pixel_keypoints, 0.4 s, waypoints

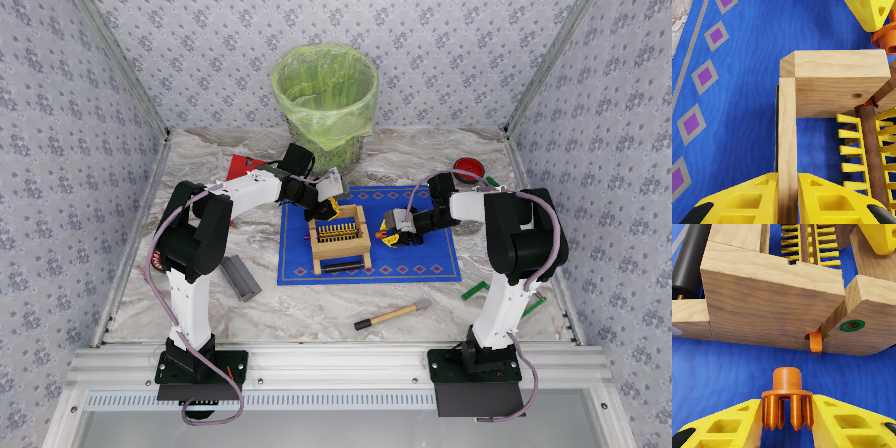R 135 26 923, -81 27 52, -14 -95 28, 24. L -2 -39 932, 69 28 67, 15 85 -51, 8. Camera 853, -1 -50 -87

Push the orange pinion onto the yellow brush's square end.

R591497486548506502547495487 L465449477500477479499467474
